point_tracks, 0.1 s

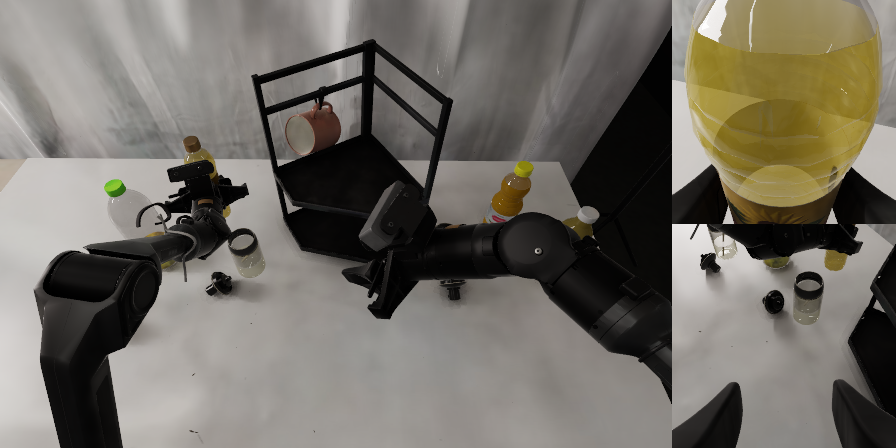R 34 46 508, -69 12 71, 44 -71 55, 52. L -280 -88 834, -27 -49 83, 96 -24 17, 58. Camera 717, -3 -62 -79
0: (441.4, 253.1, 0.422)
1: (350.0, 280.1, 0.488)
2: (372.0, 239.0, 0.528)
10: (207.3, 208.9, 0.735)
11: (225.8, 179.8, 0.840)
12: (189.8, 187.7, 0.827)

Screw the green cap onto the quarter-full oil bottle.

0: (441.4, 253.1, 0.422)
1: (349.8, 280.5, 0.488)
2: (372.2, 238.6, 0.528)
10: (207.1, 210.1, 0.740)
11: (216.2, 182.3, 0.841)
12: (199.2, 186.2, 0.836)
